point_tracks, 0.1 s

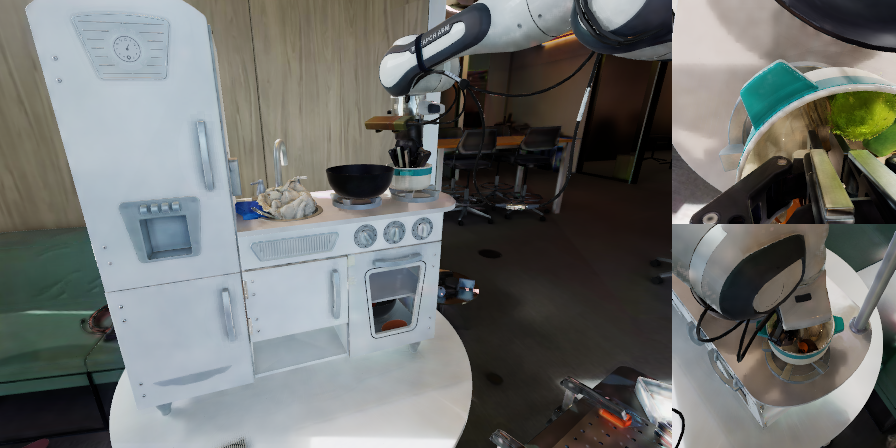R 200 -119 898, 8 93 35, -58 -24 78, 13. Camera 453, -3 -95 -31
0: (408.5, 135.9, 0.856)
1: (413.4, 181.5, 0.885)
2: (404.4, 179.9, 0.911)

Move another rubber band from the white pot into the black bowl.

0: (408.9, 132.2, 0.853)
1: (412.8, 177.9, 0.885)
2: (405.7, 176.7, 0.905)
